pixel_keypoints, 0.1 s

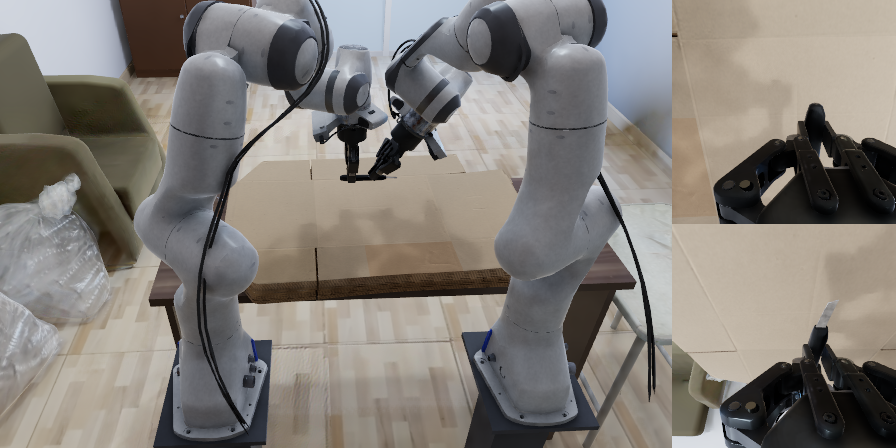R 101 -134 1412, -57 67 47, 5 60 -80, 16. L 41 -128 1414, 0 80 60, -5 -60 80, 21. Camera 895, 0 -80 -60

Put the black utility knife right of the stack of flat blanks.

R566375500537422495538429505 L516368500514425495516432505
